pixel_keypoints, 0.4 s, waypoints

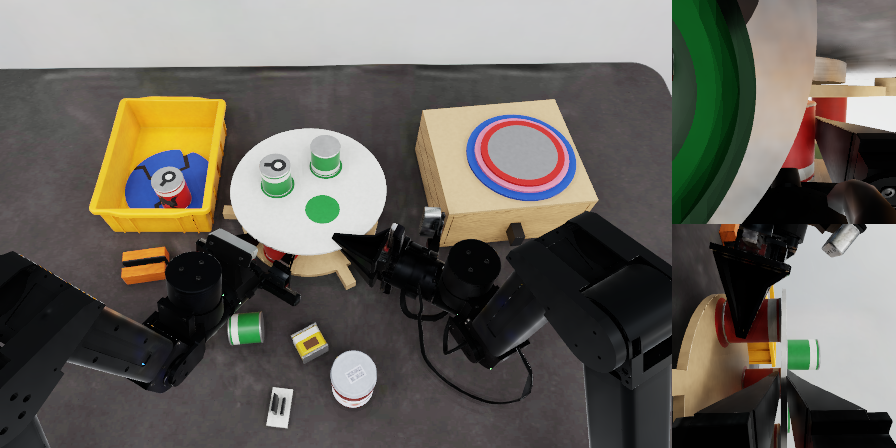R 5 23 725, -89 -39 24, 1 -54 -84, 4. L -84 26 773, 51 -54 67, -85 -44 29, 49. Camera 734, -1 -51 -86

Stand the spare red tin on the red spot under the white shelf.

R584577500503536512504512489 L392601499421506503469546495
